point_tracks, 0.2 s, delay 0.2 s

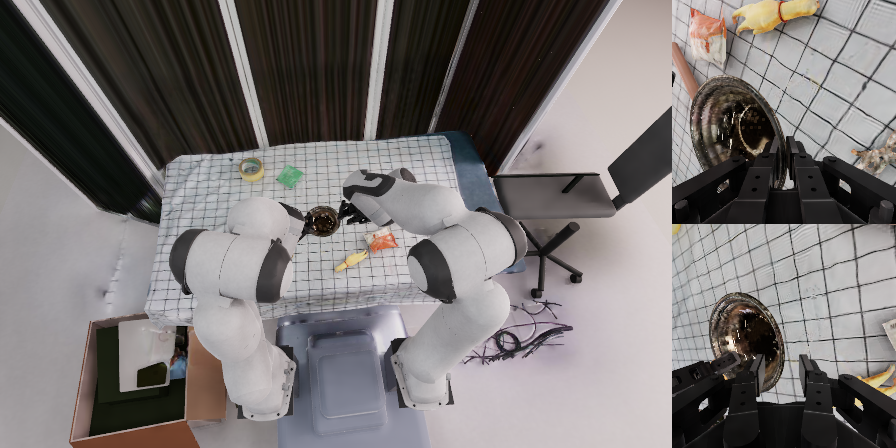R 35 -18 1264, -53 35 77, 84 37 40, 32. L -98 20 1294, 46 18 87, -72 65 25, 7. Camera 1250, -1 -50 -87
0: (365.7, 205.9, 1.171)
1: (339.7, 216.3, 1.254)
2: (351.7, 221.8, 1.274)
10: (290.2, 223.7, 1.190)
11: (306.5, 232.0, 1.297)
12: (311.7, 227.3, 1.291)

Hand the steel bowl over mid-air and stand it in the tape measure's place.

0: (362.6, 208.1, 1.185)
1: (337.2, 218.3, 1.268)
2: (349.1, 223.6, 1.289)
10: (290.2, 223.7, 1.190)
11: (307.1, 231.3, 1.297)
12: (311.0, 227.8, 1.292)
